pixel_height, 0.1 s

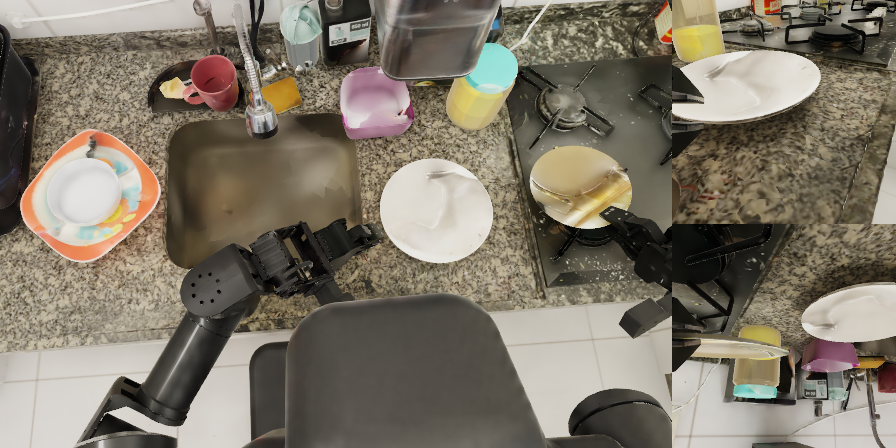R 448 817 283, -51 36 78, -19 -93 31, 3. L 66 887 272, 71 59 40, -51 81 -29, 14. Camera 957, 0 95 31, 100 0 0

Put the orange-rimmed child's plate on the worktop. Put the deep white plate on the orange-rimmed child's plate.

R611216140500500500497 L333248082506484495501
